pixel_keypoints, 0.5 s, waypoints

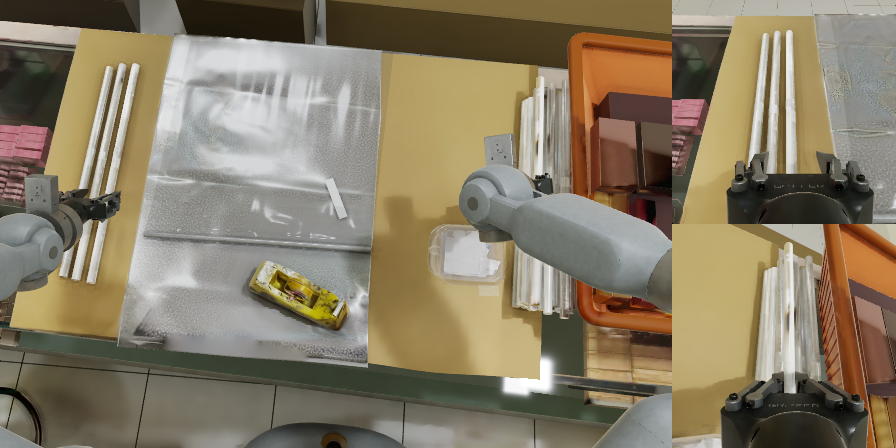R 355 -72 1157, 47 -13 87, 87 -7 -48, 13. L -429 -59 1200, 4 -32 95, 100 7 -2, 59. Camera 1155, 0 -33 -94

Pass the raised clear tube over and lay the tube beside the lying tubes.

R684447500694440497705439503 L323462454382430439342433465
